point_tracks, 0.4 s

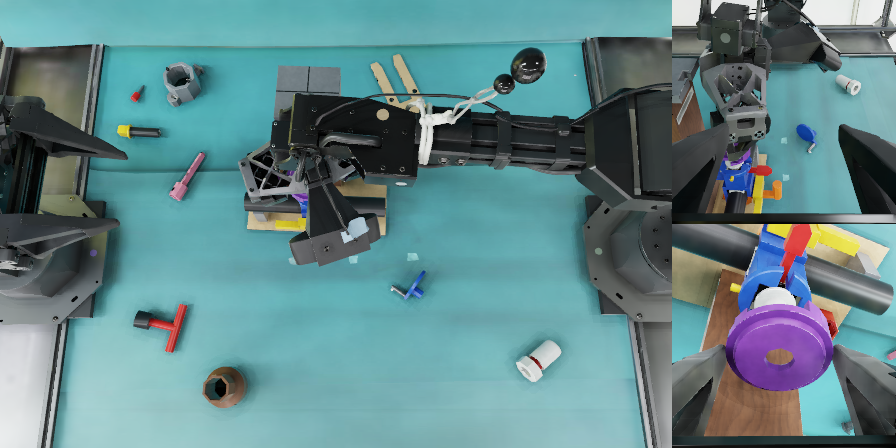R -35 -60 652, -5 13 99, -95 30 -9, 57. L -209 -34 465, 99 5 14, -1 96 -27, 59. Camera 784, -2 -26 -96
0: (308.8, 151.8, 0.533)
1: (337.1, 168.6, 0.656)
2: (280.0, 186.4, 0.649)
10: (-34.1, 179.0, 0.448)
11: (102.6, 228.8, 0.454)
12: (113.9, 147.1, 0.475)

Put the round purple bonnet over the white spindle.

0: (310.0, 157.1, 0.545)
1: (323.6, 177.5, 0.665)
2: (297.7, 185.6, 0.662)
10: (-34.1, 178.9, 0.448)
11: (102.6, 229.1, 0.454)
12: (114.0, 146.9, 0.475)
